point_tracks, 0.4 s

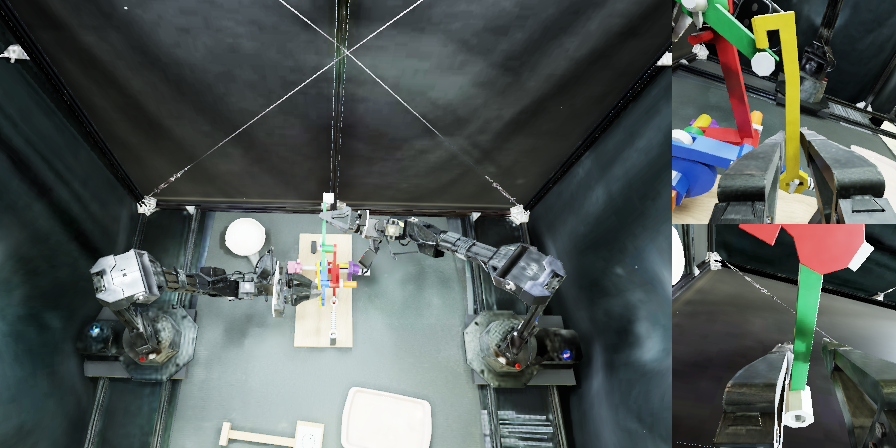R -30 -19 1094, -99 -11 1, 1 -17 -99, 21. L -44 167 1106, 100 0 -1, 0 68 -74, 10. Camera 1249, 2 -43 -90
0: (371.6, 221.9, 1.092)
1: (324.2, 218.0, 1.114)
2: (323.8, 215.0, 1.074)
10: (271.2, 290.0, 1.107)
11: (318.4, 294.6, 1.095)
12: (318.7, 285.2, 1.117)

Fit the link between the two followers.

0: (371.6, 221.9, 1.093)
1: (324.2, 218.0, 1.114)
2: (323.8, 215.0, 1.074)
10: (271.7, 289.4, 1.106)
11: (319.1, 292.6, 1.099)
12: (319.2, 286.4, 1.114)
